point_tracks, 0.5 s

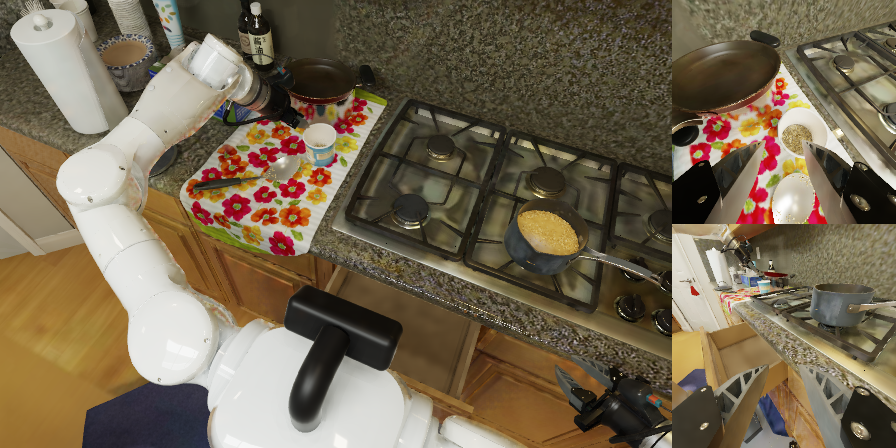R 423 258 792, -41 -44 80, 89 -37 26, 35. L -87 -259 1096, 49 11 87, 63 64 -44, 45. Camera 886, 0 -56 -83
0: (631.4, 418.0, 0.696)
1: (557.0, 372.5, 0.785)
2: (579.7, 358.9, 0.799)
10: (272.0, 104.2, 0.992)
11: (309.1, 128.0, 1.082)
12: (293.7, 114.2, 1.110)

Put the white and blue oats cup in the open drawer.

0: (631.6, 417.9, 0.695)
1: (557.0, 372.6, 0.784)
2: (580.0, 358.7, 0.799)
10: (275.9, 100.6, 0.996)
11: (312.0, 124.7, 1.086)
12: (296.5, 111.2, 1.114)
